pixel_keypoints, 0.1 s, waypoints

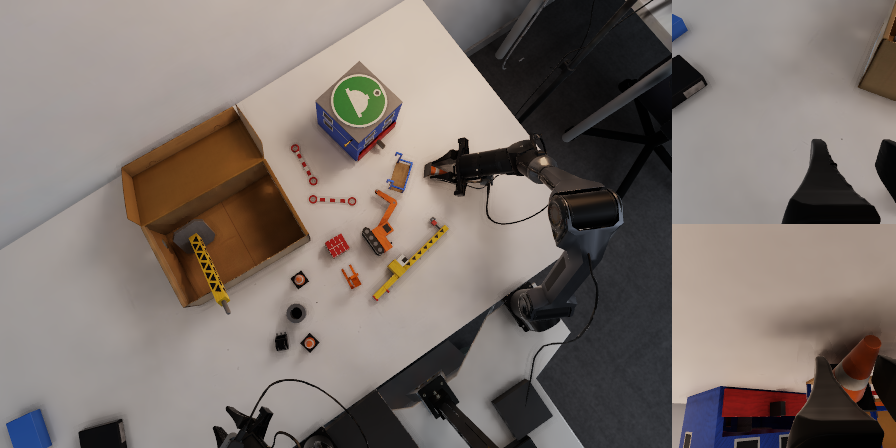R 258 -136 1109, -69 4 72, -12 98 -17, 31. L -211 378 830, -67 -31 68, 54 -83 15, 35. Camera 1088, 0 -16 -99

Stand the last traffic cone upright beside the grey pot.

R642411502601409502599433503 L425854500400772502381814501
